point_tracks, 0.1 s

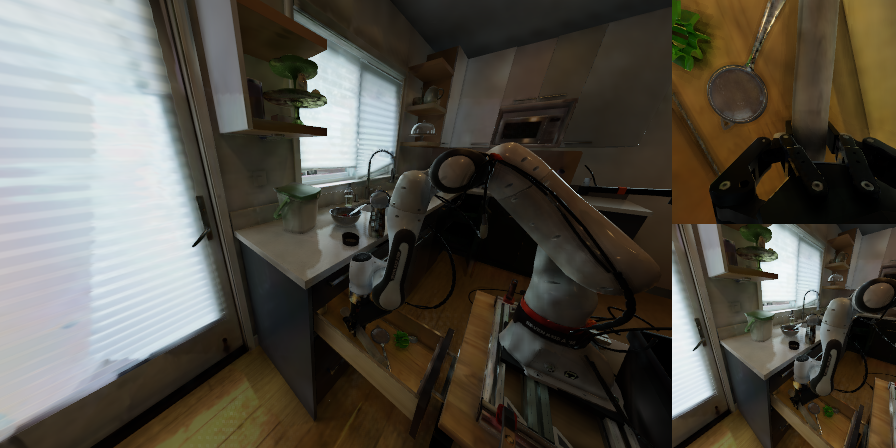R 93 440 770, 1 95 32, -89 15 -42, 41. Camera 413, 1 -93 -36
0: (359.6, 307.8, 0.732)
1: (364.8, 328.4, 0.783)
2: (352.2, 334.2, 0.758)

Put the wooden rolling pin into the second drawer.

0: (357.6, 309.1, 0.743)
1: (358.5, 330.6, 0.789)
2: (354.2, 332.6, 0.780)
